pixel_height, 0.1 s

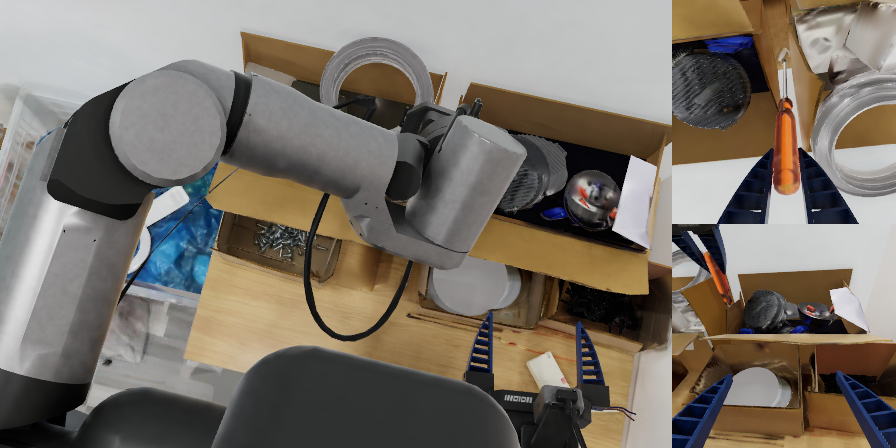R 235 1000 72, 9 26 96, 99 5 -11, 102. L 137 924 303, 12 85 51, -95 -5 30, 23. Camera 1146, 0 98 20, 100 0 0

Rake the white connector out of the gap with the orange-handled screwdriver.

L454125217500500500477
